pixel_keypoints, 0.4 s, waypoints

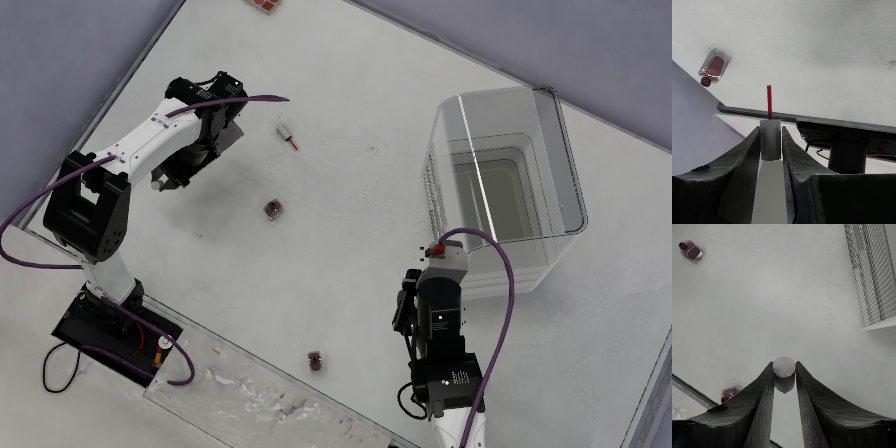R 110 109 1290, -14 -52 84, 97 10 22, 15. L -302 -76 1456, -36 28 89, 66 75 3, 16. Camera 1449, 0 -33 -94

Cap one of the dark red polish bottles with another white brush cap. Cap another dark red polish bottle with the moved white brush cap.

R523621576492536550503531547 L299336518280403501276389507
